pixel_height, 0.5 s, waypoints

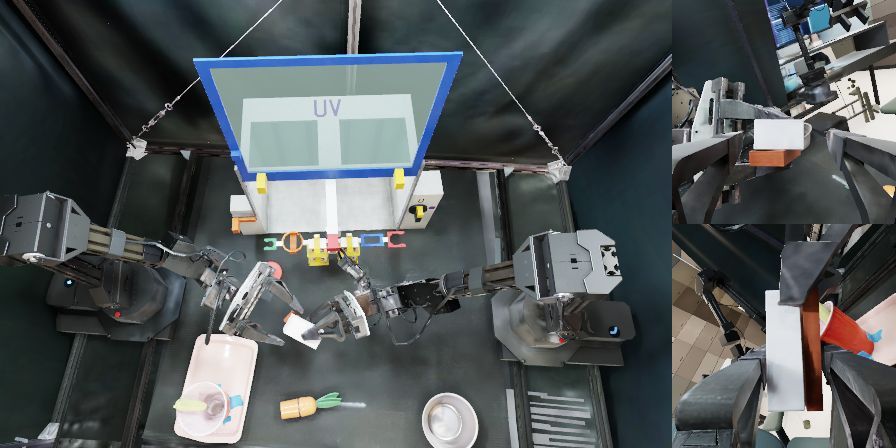R -54 796 115, -95 -6 -31, -21 85 48, 31. L -84 782 125, 83 -6 -56, -51 33 -79, 61. Camera 1000, 1 92 39, 100 -1 0

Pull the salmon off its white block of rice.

R305331204500500500469 L293326222501500498501
